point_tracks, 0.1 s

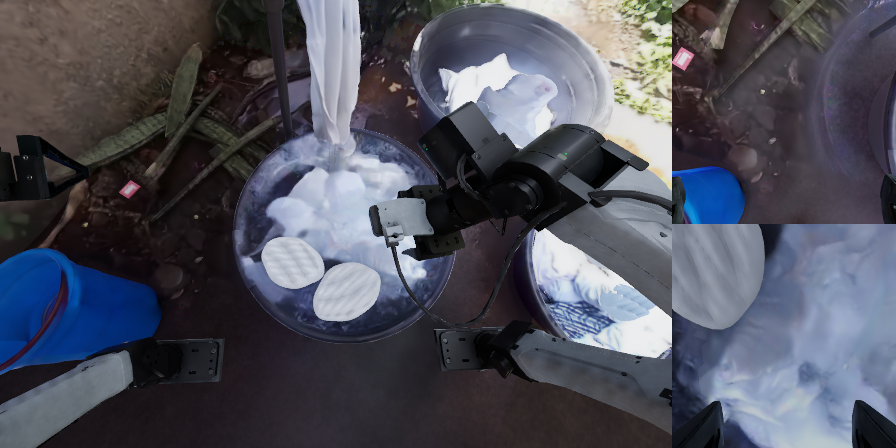R 119 16 450, -35 30 89, -20 -95 25, 64. L -388 -68 332, -2 -15 99, 100 -2 2, 98. Camera 735, 2 -32 -95
0: (455.9, 208.8, 0.343)
1: (410.4, 256.6, 0.440)
2: (397.6, 211.0, 0.460)
10: (-126.2, 164.6, 0.214)
11: (83.3, 171.2, 0.333)
12: (-9.8, 172.4, 0.331)

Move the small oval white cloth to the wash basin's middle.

0: (425.6, 218.7, 0.344)
1: (389.4, 268.6, 0.436)
2: (372.6, 223.5, 0.459)
10: (-126.5, 164.5, 0.214)
11: (83.1, 171.0, 0.333)
12: (-10.0, 172.2, 0.331)
